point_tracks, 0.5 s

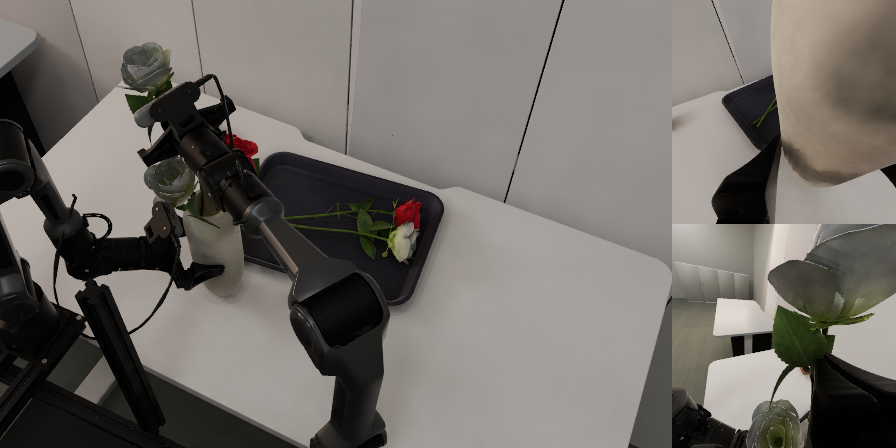R -253 -173 1107, -56 -53 64, 79 -57 22, 3. L -230 46 1330, 82 -2 57, 41 71 -57, 93. Camera 1205, 0 -62 -78
0: (202.4, 146.1, 1.031)
1: (160.8, 112.9, 1.105)
2: (173.5, 104.9, 1.110)
10: (143.7, 252.2, 1.261)
11: (218.4, 272.9, 1.298)
12: (198.5, 226.8, 1.362)

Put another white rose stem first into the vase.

0: (217.8, 197.5, 1.118)
1: (177.8, 163.8, 1.192)
2: (188.4, 157.4, 1.197)
10: (143.6, 251.9, 1.262)
11: (214.6, 263.8, 1.310)
12: (201.8, 234.5, 1.351)
